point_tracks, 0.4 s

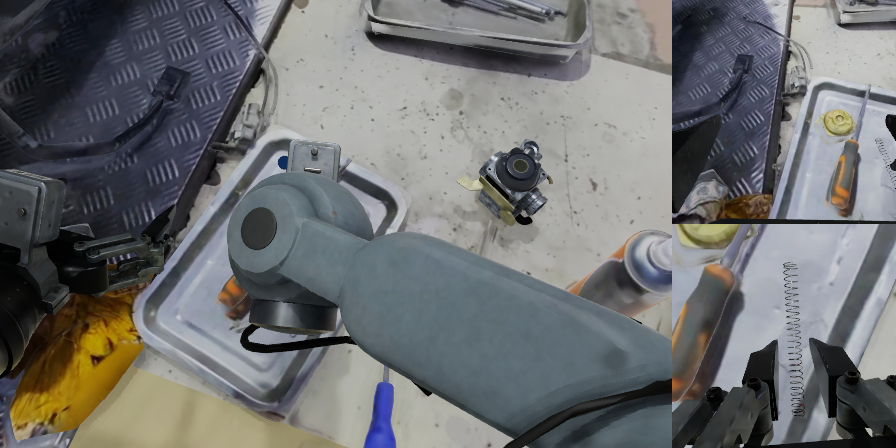R -25 60 692, 0 17 99, 99 10 -1, 22. L -189 -26 521, 21 -52 83, 97 23 -10, 101. Camera 703, 1 -40 -92
0: (309.9, 265.2, 0.574)
1: (295.9, 273.7, 0.692)
2: (332.2, 277.3, 0.692)
10: (32.6, 274.3, 0.422)
11: (185.4, 209.9, 0.515)
12: (56.2, 178.2, 0.528)

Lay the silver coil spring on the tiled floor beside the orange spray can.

0: (312.1, 268.4, 0.593)
1: (298.1, 276.6, 0.711)
2: (334.0, 280.2, 0.710)
